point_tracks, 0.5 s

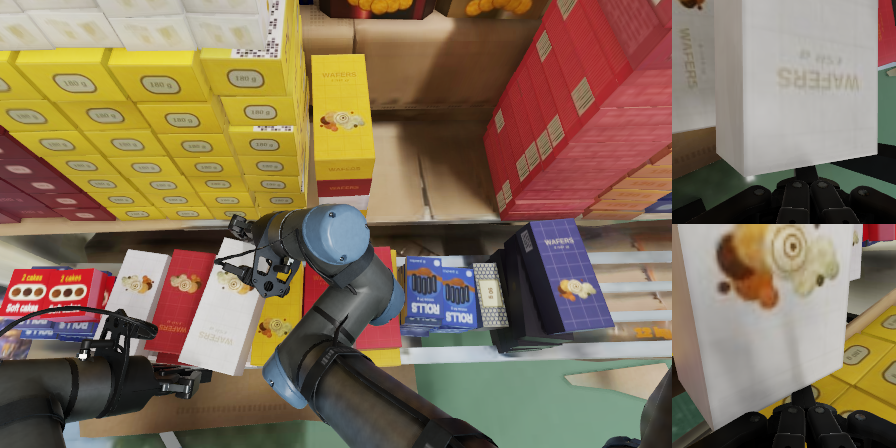R -171 25 700, -58 5 81, -75 -42 -51, 1. L -223 256 617, 52 25 82, 85 -1 -53, 0. Camera 751, 1 -39 -92
0: (274.5, 235.5, 0.603)
1: (251.4, 239.1, 0.705)
2: (241.9, 234.8, 0.695)
10: (135.8, 383.1, 0.519)
11: (208.2, 376.7, 0.612)
12: (200.4, 374.2, 0.623)

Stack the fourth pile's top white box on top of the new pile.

0: (314.7, 198.6, 0.530)
1: (280.0, 212.5, 0.629)
2: (270.0, 208.3, 0.618)
10: (177.6, 381.4, 0.438)
11: (253.6, 364.2, 0.535)
12: (243.6, 362.8, 0.545)
